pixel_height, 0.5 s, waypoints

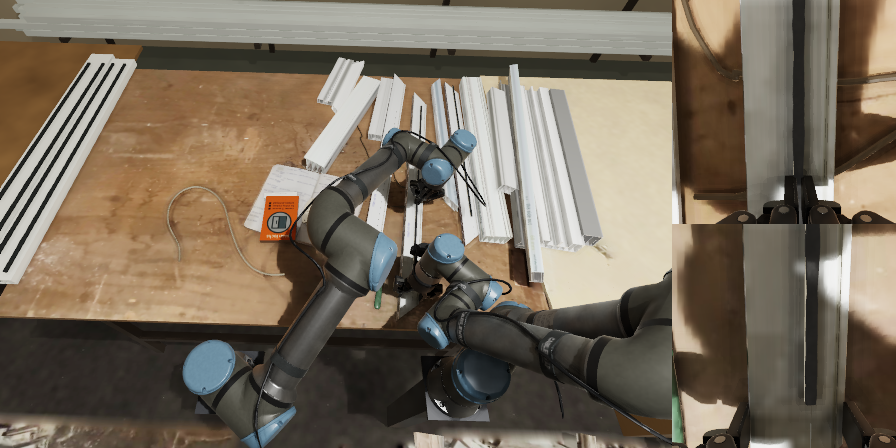R 244 1038 402, -9 100 1, 98 9 -16, 62. L 311 1026 759, -21 98 3, 96 22 -15, 6. Camera 1058, 1 84 54, 100 -1 0

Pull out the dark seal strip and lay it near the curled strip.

R410296019500500500459 L409180100500500497494
